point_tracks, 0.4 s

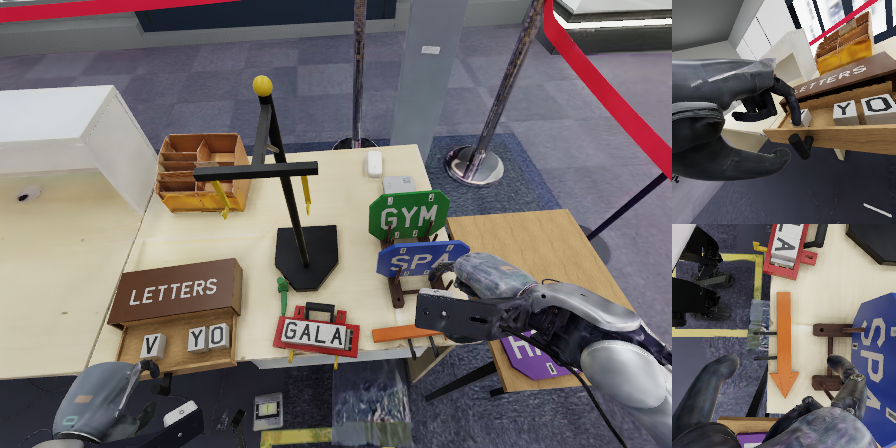R 170 126 478, -29 57 77, -10 -82 56, 77, tips 72 58 132, 64 161 132, 38 110 68, 21 117 74, -1 120 70. L -312 283 511, 2 39 92, 16 91 -39, 35, tips 54 -100 135, 43 -148 137, 17 -115 74, -1 -124 83, -22 -128 77. Camera 638, -3 -58 -82
0: (495.3, 268.9, 0.385)
1: (452.6, 334.1, 0.451)
2: (434.1, 274.9, 0.505)
3: (0.072, 0.058, 0.132)
4: (0.064, 0.161, 0.132)
5: (0.038, 0.110, 0.068)
6: (0.021, 0.117, 0.074)
7: (-0.001, 0.120, 0.070)
10: (101.0, 400.4, 0.400)
11: (151.9, 408.3, 0.500)
12: (154.5, 372.3, 0.521)
13: (0.054, -0.100, 0.135)
14: (0.043, -0.148, 0.137)
15: (0.017, -0.115, 0.074)
16: (-0.001, -0.124, 0.083)
17: (-0.022, -0.128, 0.077)

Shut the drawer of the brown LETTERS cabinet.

0: (495.3, 269.0, 0.385)
1: (452.6, 334.4, 0.450)
2: (434.0, 274.6, 0.506)
3: (0.072, 0.059, 0.132)
4: (0.064, 0.162, 0.132)
10: (105.1, 400.3, 0.406)
11: (154.6, 407.8, 0.506)
12: (157.1, 372.7, 0.527)
